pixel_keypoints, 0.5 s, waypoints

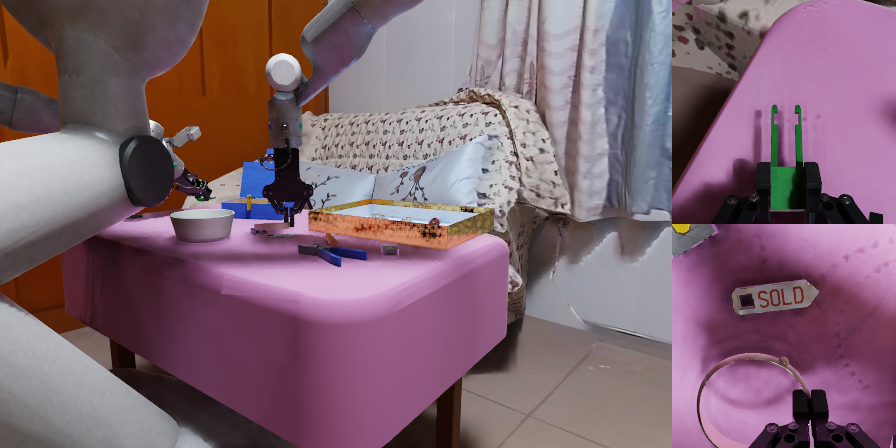R -85 -7 836, 1 96 29, 100 -3 7, 2. L -369 -78 1262, 24 43 87, 96 5 -29, 18. Camera 180, -1 -98 -17

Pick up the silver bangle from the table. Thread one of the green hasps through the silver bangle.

R503378538469457544477463545 L335410427380444400377447404
